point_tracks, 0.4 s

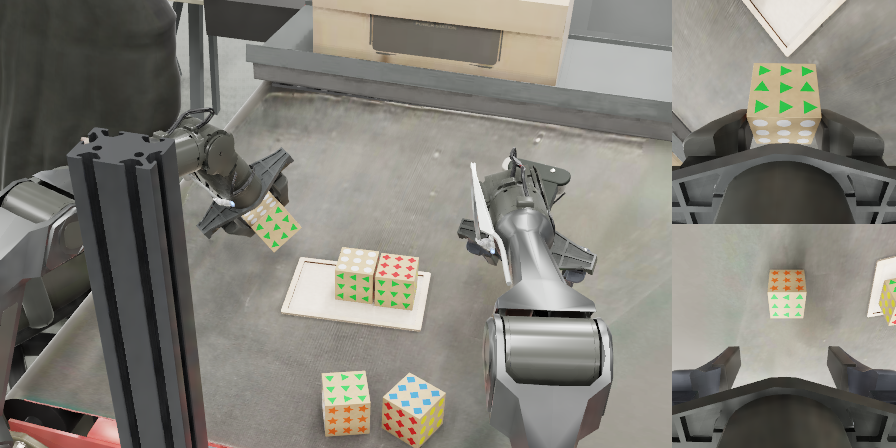R 243 51 1188, 27 36 89, -89 -26 37, 86. L -107 -16 1405, 29 38 88, -73 68 -5, 55. Camera 913, 0 -81 -59
0: (522.0, 231.1, 1.081)
1: (572.7, 277.1, 1.168)
2: (490.8, 253.7, 1.208)
10: (232.4, 178.7, 1.300)
11: (244.8, 230.3, 1.403)
12: (282.3, 195.8, 1.407)

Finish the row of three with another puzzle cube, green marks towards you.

0: (522.0, 231.1, 1.081)
1: (572.7, 277.2, 1.168)
2: (490.6, 253.7, 1.208)
10: (267.0, 209.8, 1.264)
11: (268.8, 237.2, 1.379)
12: (291.8, 238.5, 1.375)
